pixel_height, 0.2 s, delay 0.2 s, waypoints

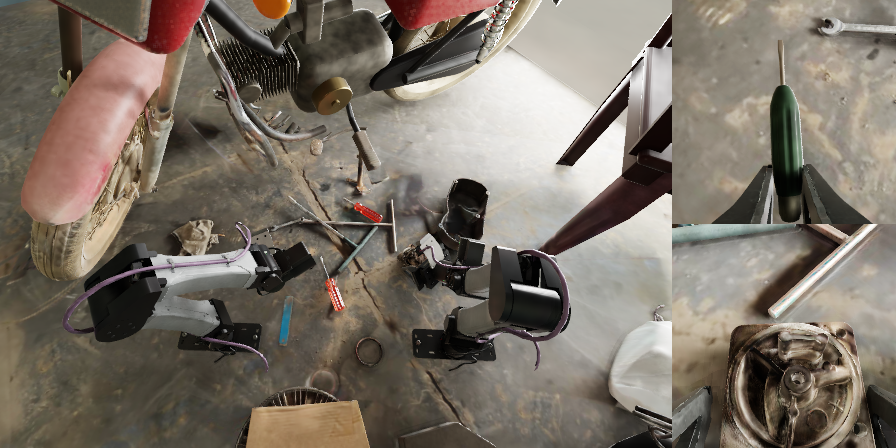R 236 885 413, -53 63 57, 74 2 67, 79. L -174 827 381, -22 79 57, 91 -5 41, 14. Camera 908, 1 85 52, 100 -1 0

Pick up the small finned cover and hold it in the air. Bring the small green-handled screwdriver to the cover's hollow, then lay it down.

R415261025501499500501 L270263081500500500486
